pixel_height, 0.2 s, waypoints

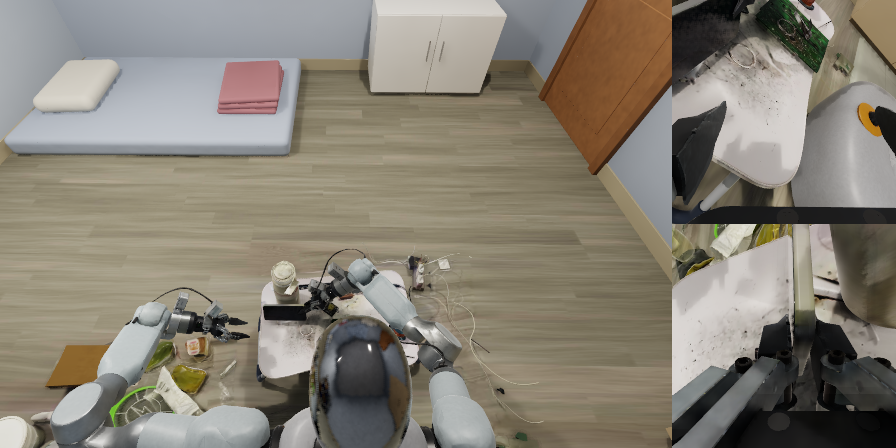R -130 1213 550, -77 60 -23, 0 35 93, 11. L -295 1118 439, 89 46 5, 34 -58 -74, 91. Camera 1277, 0 78 63, 100 0 0

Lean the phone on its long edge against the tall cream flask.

R301311062501500500489 L248330159500500500501
